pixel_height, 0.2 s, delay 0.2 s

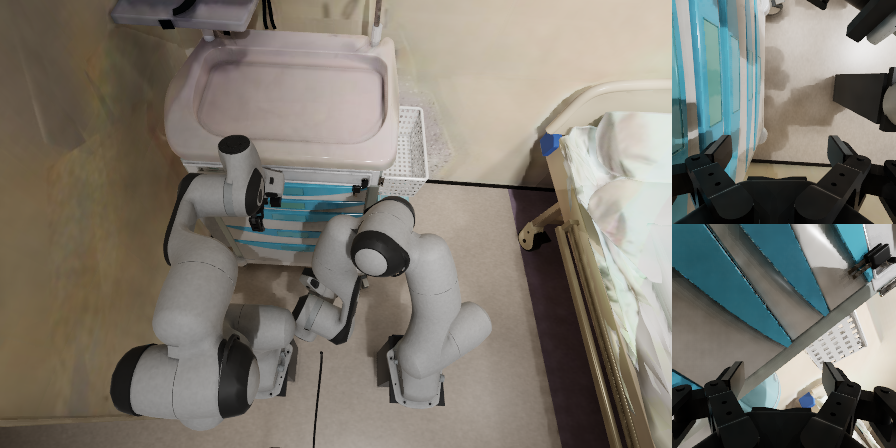R 56 1081 496, 42 -16 89, 49 -79 -37, 70. L -201 933 520, 3 100 1, -2 1 -100, 85. Camera 1250, 2 88 47, 100 -2 0

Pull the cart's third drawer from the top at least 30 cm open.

R328241163503467471501
